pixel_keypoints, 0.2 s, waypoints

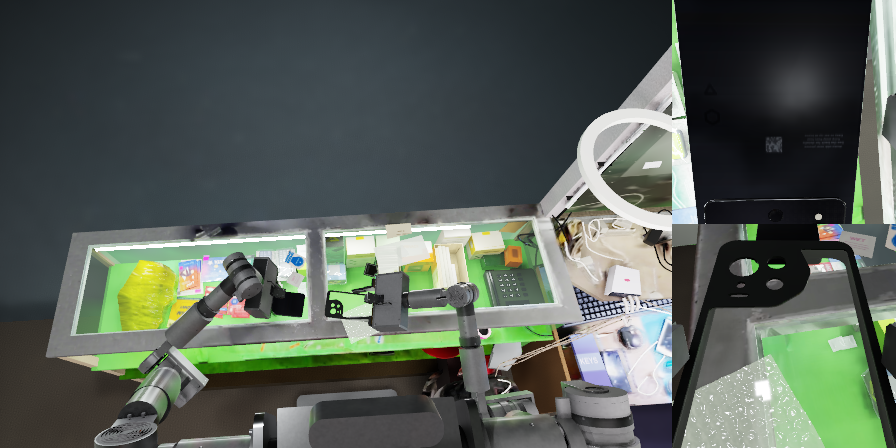R 55 229 1253, -82 17 55, 11 -89 44, 74. L -181 229 1320, 21 46 87, -11 89 -44, 80. Camera 1314, -1 -44 -90

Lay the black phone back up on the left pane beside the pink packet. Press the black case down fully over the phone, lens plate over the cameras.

R555615500518643501520600498 L416590489430637487436584490
